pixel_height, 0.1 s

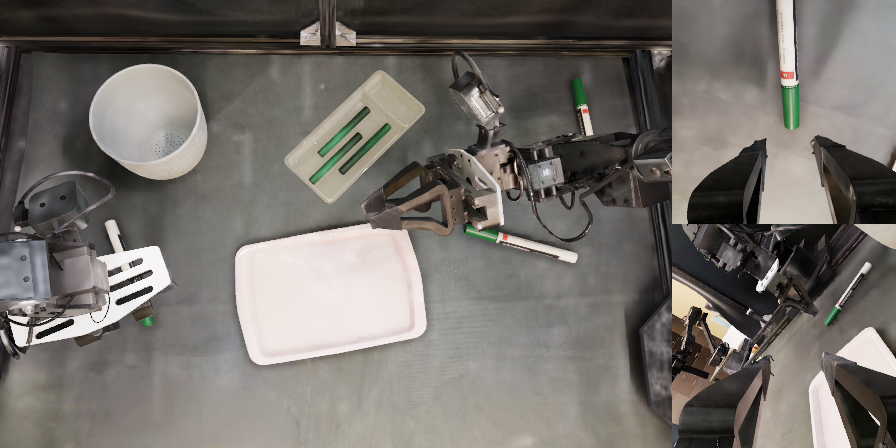R 48 569 157, -97 0 -26, -15 82 55, 32. L -224 648 58, 2 100 -1, 91 -1 41, 31. Camera 703, 1 97 25, 100 -1 0

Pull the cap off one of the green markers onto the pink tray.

R376212134500500500501 L131309050500500500499
